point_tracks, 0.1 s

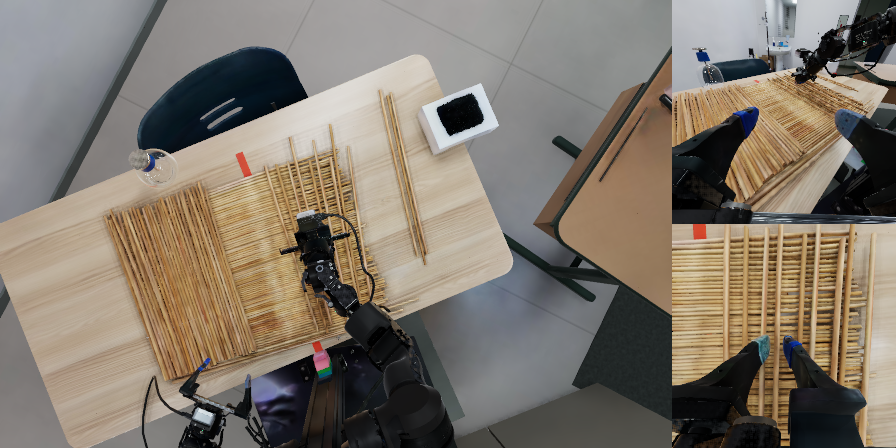R -62 -6 1323, -16 -59 79, 96 -26 0, 14. L -242 325 1208, 36 -93 1, 93 36 -4, 91. Camera 1356, 0 -4 -100
0: (317.3, 252.5, 1.228)
1: (304.0, 223.4, 1.323)
2: (317.3, 219.7, 1.323)
10: (208.6, 419.0, 1.207)
11: (251.1, 378.3, 1.206)
12: (205.2, 359.8, 1.210)

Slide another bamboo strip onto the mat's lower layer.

0: (317.7, 253.1, 1.237)
1: (305.2, 223.9, 1.332)
2: (317.2, 220.6, 1.332)
